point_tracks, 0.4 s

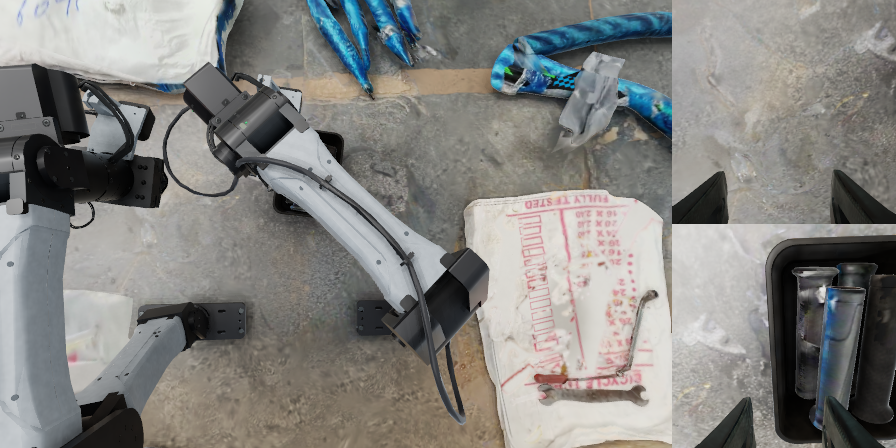R -95 -109 577, -5 -11 99, 99 12 6, 34. L -292 -69 520, -8 -12 99, 98 14 10, 52. Camera 714, 11 -6 -99
0: (269.0, 152.3, 0.458)
1: (263.1, 156.9, 0.575)
2: (295.6, 161.2, 0.578)
10: (94.8, 177.2, 0.402)
11: (168.2, 182.5, 0.524)
12: (118.6, 175.0, 0.517)

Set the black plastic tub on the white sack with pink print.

0: (261.9, 149.4, 0.459)
1: (260.3, 155.8, 0.578)
2: (292.1, 160.0, 0.580)
10: (94.8, 177.3, 0.401)
11: (168.4, 182.5, 0.524)
12: (118.3, 174.9, 0.517)
